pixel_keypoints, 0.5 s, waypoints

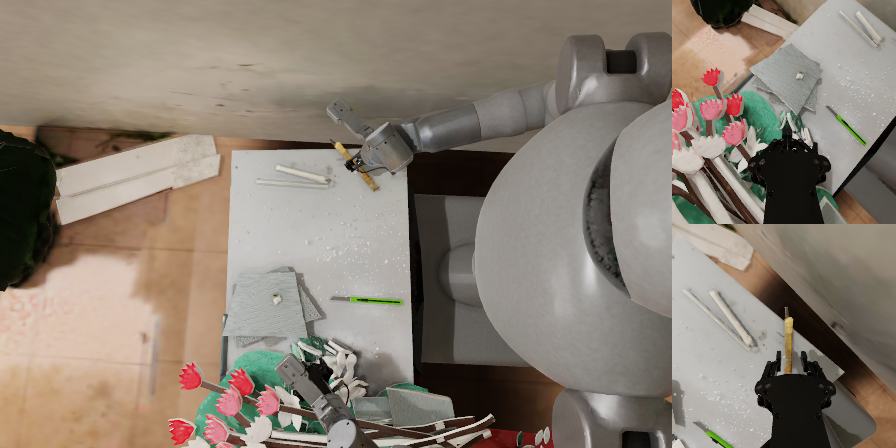R 51 -161 1267, -22 -5 97, 76 -64 14, 35. L -67 303 1099, -39 -29 88, 74 -67 11, 0. Camera 1283, 0 -15 -99

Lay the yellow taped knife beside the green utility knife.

R532407530513421529527403527 L489763500472709500465719500
